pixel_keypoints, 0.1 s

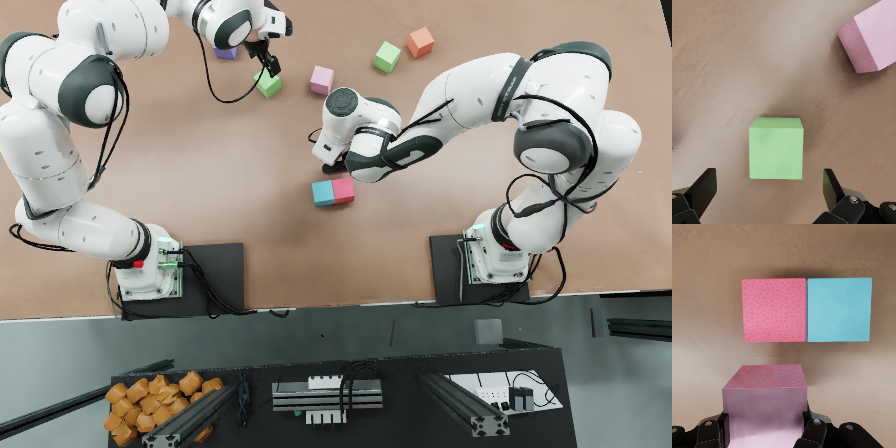R 13 -197 1210, 0 18 98, -99 16 -3, 55. L -222 -482 1244, -1 20 98, 69 71 -14, 88. Camera 1242, 0 -20 -98

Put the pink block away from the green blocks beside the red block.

R504391531510411527498414528 L421229500441284500415247500
